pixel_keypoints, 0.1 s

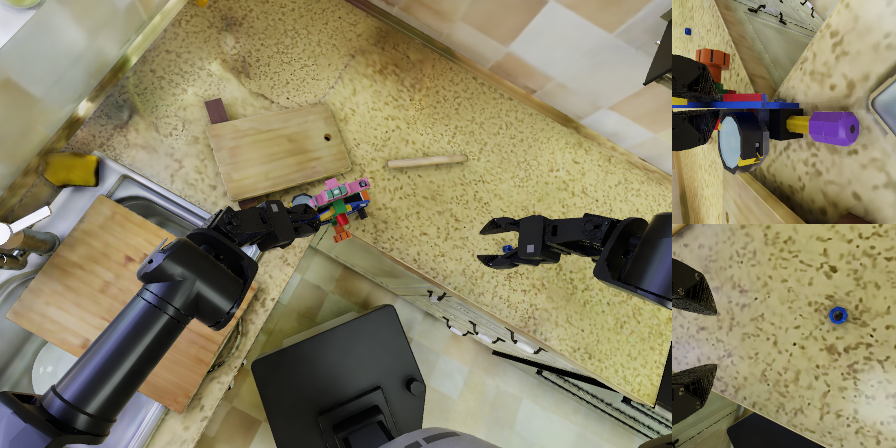R 328 47 766, -39 12 91, -21 95 -22, 49. L -43 -12 733, 54 -11 83, -38 -92 13, 6. Camera 799, 14 -19 -97

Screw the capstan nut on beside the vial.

R697524503652507505648555503 L442503503478488503481500504
